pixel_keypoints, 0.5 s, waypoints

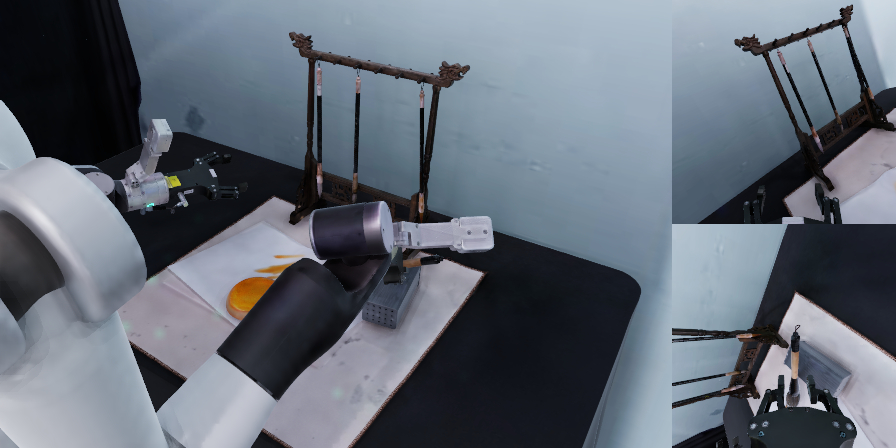R 96 50 904, 32 17 93, 6 98 -20, 31. L -201 -98 1157, 82 -23 52, 49 75 -45, 69. Camera 657, 0 -85 -53

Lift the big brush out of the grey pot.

R554541567570535558572577560
